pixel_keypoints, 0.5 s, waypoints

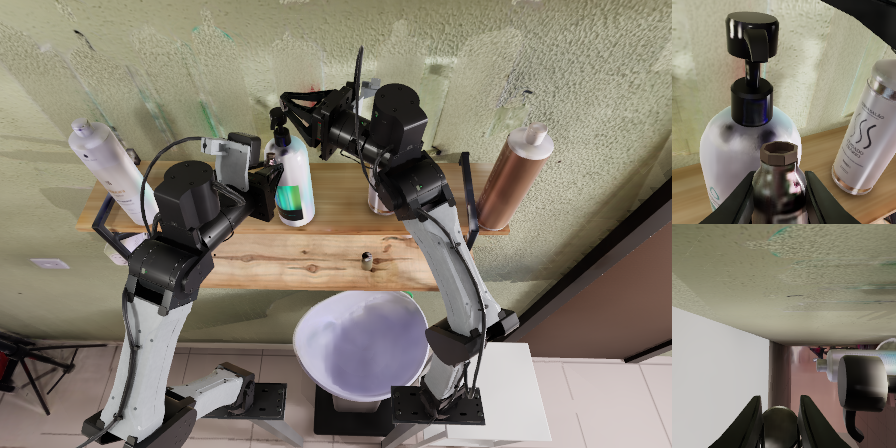R -71 -188 595, -85 -48 22, -7 52 85, 19. L -108 -93 636, 44 -61 66, 90 28 -34, 23. Camera 990, -2 -55 -83

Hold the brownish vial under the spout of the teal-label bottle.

R504375536440313535440337524 L393455524447402523428394520
